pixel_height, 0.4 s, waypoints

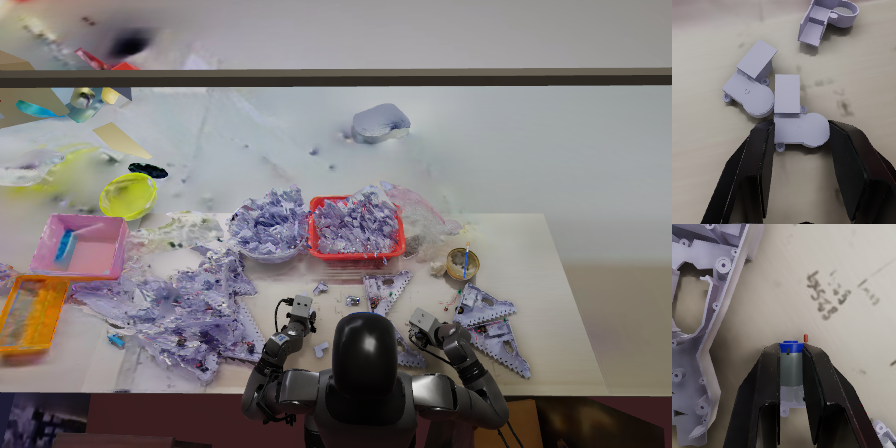R 232 1084 305, -39 89 25, 57 2 82, 11. L -97 1088 380, 17 71 69, 97 -1 -23, 32. Camera 1102, -1 84 54, 100 1 0

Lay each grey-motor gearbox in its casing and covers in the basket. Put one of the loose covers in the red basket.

R420335023500500500489 L308311018500501500468
